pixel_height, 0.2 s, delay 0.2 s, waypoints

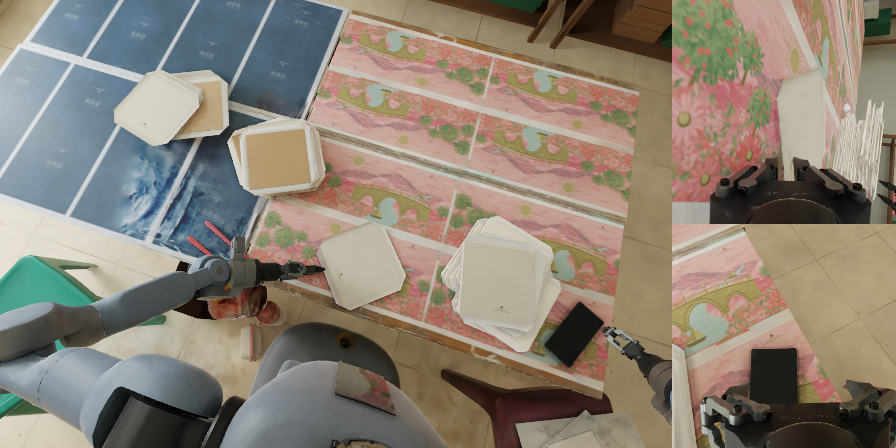R 687 868 -35, 30 91 30, 71 0 -70, 102. L -33 976 156, 90 43 10, 43 -90 5, 17. Camera 994, 1 96 29, 100 -1 0

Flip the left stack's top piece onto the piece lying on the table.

R622344126499500500501 L309263049498491514501
